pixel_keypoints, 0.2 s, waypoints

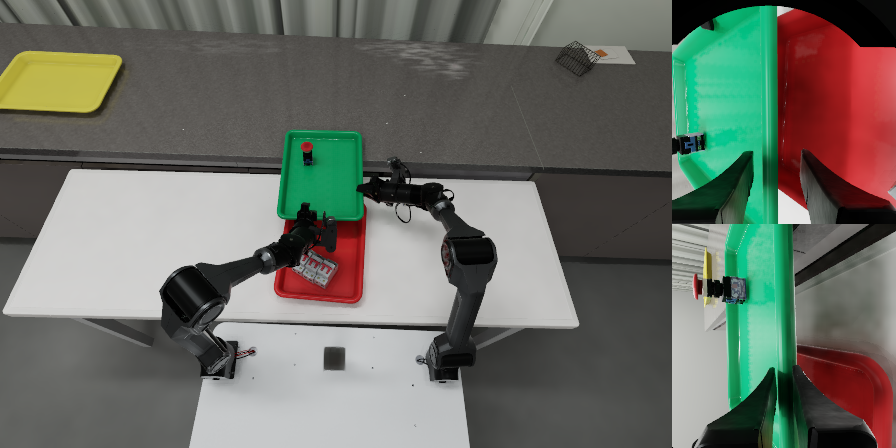R 79 -105 1068, -82 -14 56, 46 44 78, 11. L -68 -11 1017, 21 -35 91, -5 93 37, 38. Camera 1001, 2 -48 -87

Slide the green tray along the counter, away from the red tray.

R563454500525446504528452497 L463515504474504504474476503
